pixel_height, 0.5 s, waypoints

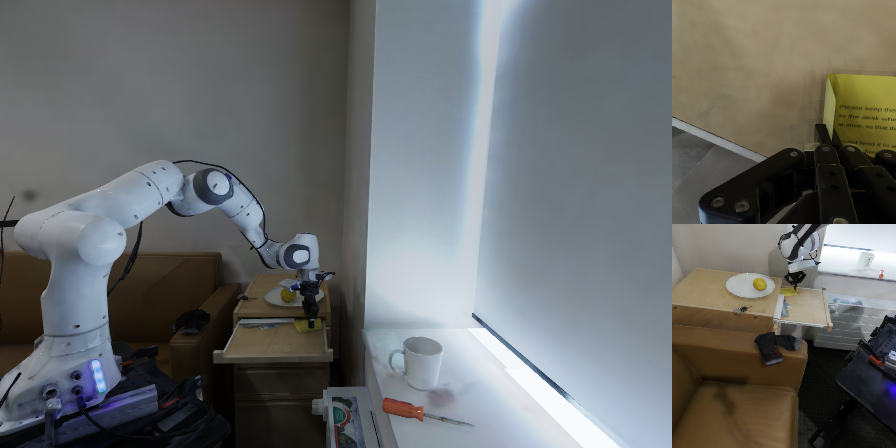R -86 548 1198, 6 99 -14, -40 15 90, 2. Camera 732, 0 13 99, 100 -2 0

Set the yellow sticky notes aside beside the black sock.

R304335201500520500498
